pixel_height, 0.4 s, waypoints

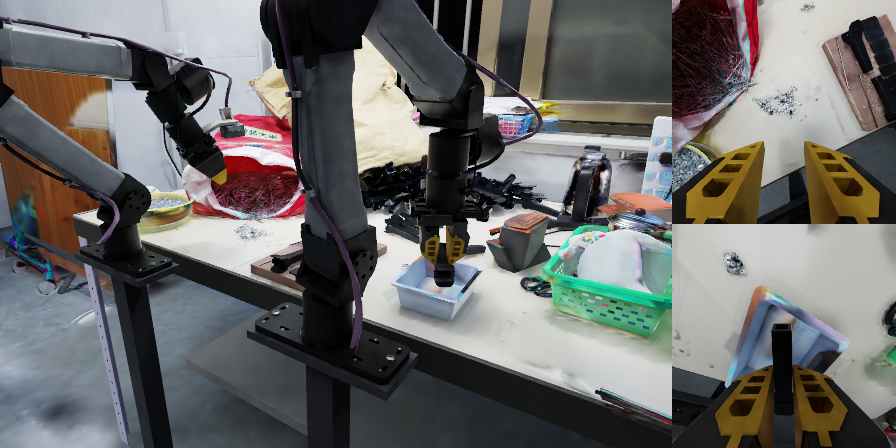R 164 270 614, 3 100 2, 99 -2 -12, 13. L -241 195 857, 44 87 24, 49 -1 -87, 35. Camera 337, 0 33 94, 100 0 0

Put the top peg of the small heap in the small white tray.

R439276035498497502487 L218176141500500500501
